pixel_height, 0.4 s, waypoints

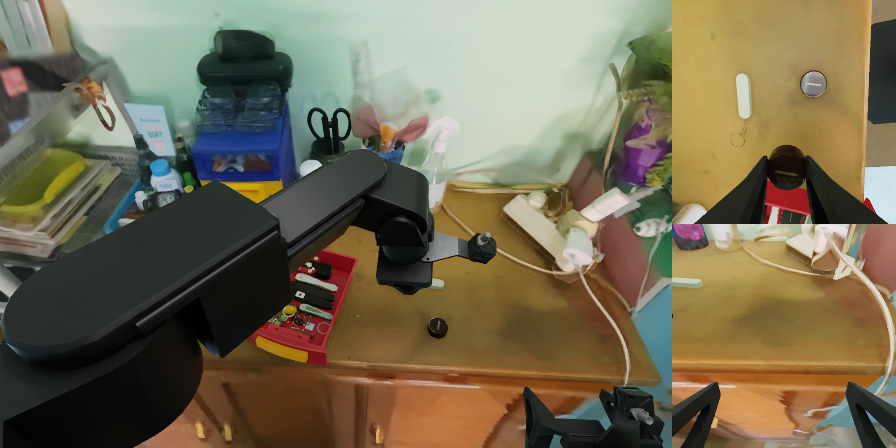R 306 536 191, 4 39 92, 100 0 -4, 99. L 102 459 329, 19 98 11, -17 14 -98, 29. Camera 550, 0 72 69, 100 1 0

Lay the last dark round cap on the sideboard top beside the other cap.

L471309061498504501471
